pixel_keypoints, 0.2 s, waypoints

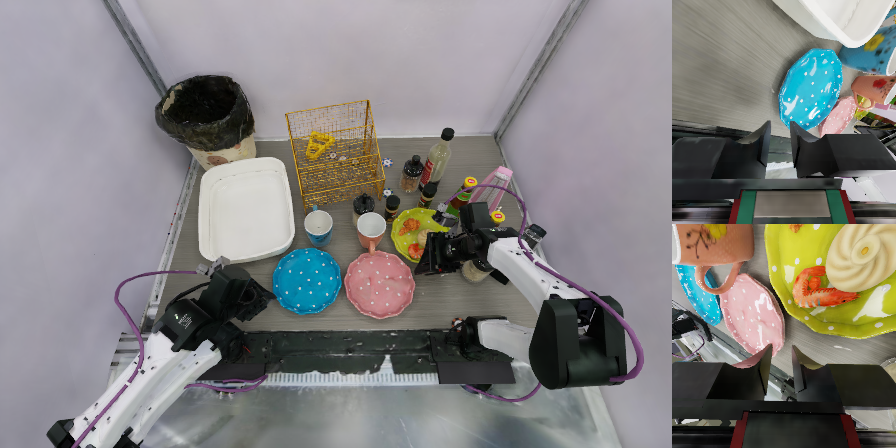R 240 122 831, -51 21 84, 86 11 49, 29. L -183 195 787, 20 -6 98, 70 -69 -19, 30. Camera 849, -3 -51 -86

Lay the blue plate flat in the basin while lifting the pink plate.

R617566522574572517588572521 L415634541441603536431619534
